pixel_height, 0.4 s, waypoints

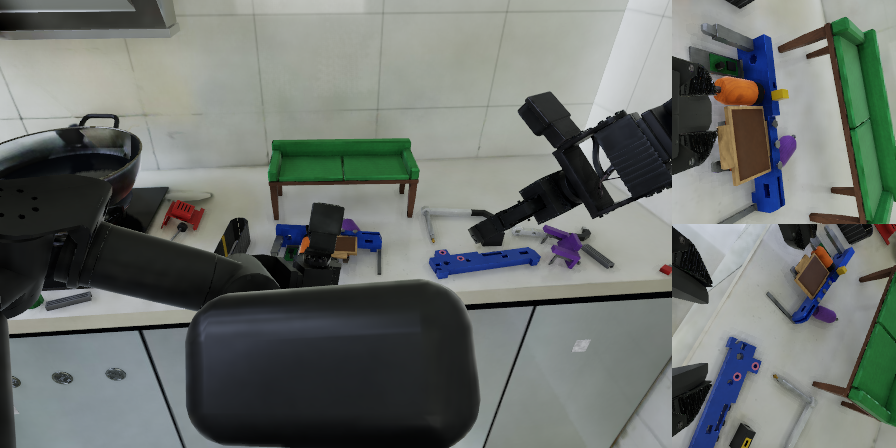R 253 389 572, -36 77 53, 83 0 56, 55. L -36 516 644, -1 46 89, 99 15 -7, 0. Camera 562, 0 55 83, 100 0 0

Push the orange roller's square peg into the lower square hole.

R489228173500500500501 L328263046499501486500
